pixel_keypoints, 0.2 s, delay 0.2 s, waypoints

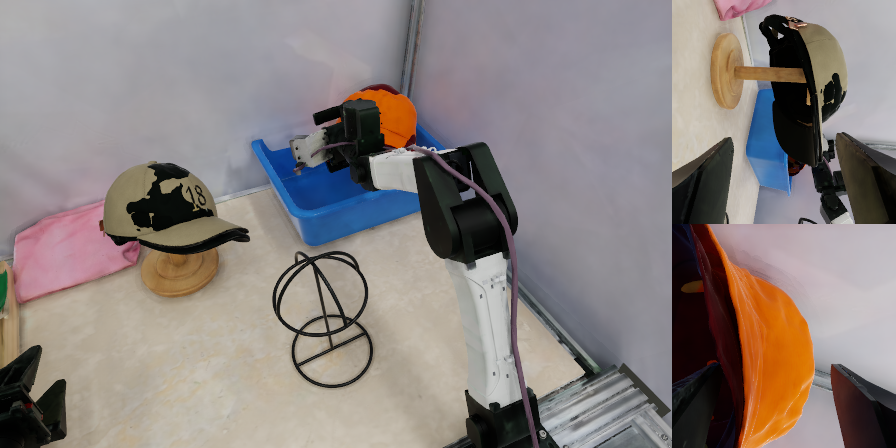R 29 -221 981, -31 -46 83, -23 -81 -54, 75. L -403 205 613, -34 -54 77, -6 -80 -59, 69. Camera 736, -1 -71 -70

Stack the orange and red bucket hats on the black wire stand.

R531375497513382496503321497 L187848500190692498220755502
